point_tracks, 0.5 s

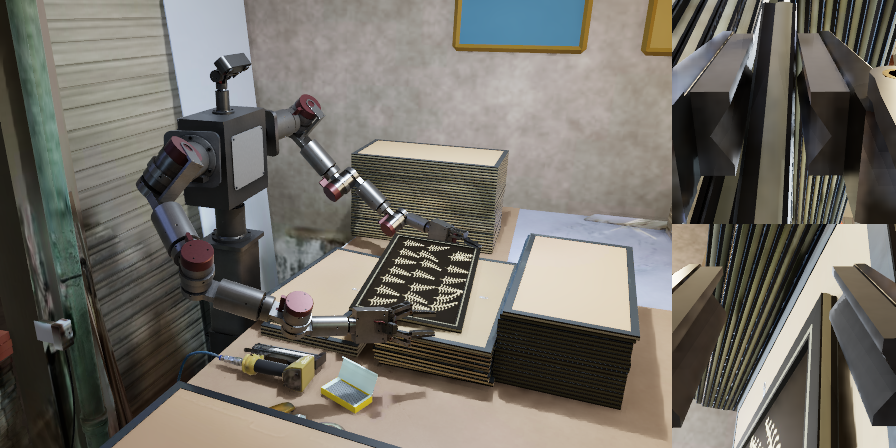R 238 252 1518, 97 2 24, -4 100 9, 38. L 490 89 2096, 66 35 -66, 10 -92 -39, 16. Camera 932, 0 -94 -34
0: (384.7, 324.6, 1.490)
1: (430.3, 312.2, 1.516)
2: (429.2, 334.6, 1.521)
10: (448.9, 236.9, 2.176)
11: (476.8, 244.9, 2.089)
12: (474.9, 254.0, 2.103)

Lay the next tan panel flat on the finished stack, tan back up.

0: (384.7, 324.6, 1.490)
1: (430.3, 312.2, 1.516)
2: (429.1, 334.7, 1.521)
10: (448.8, 237.2, 2.175)
11: (477.3, 242.2, 2.085)
12: (474.2, 257.1, 2.107)
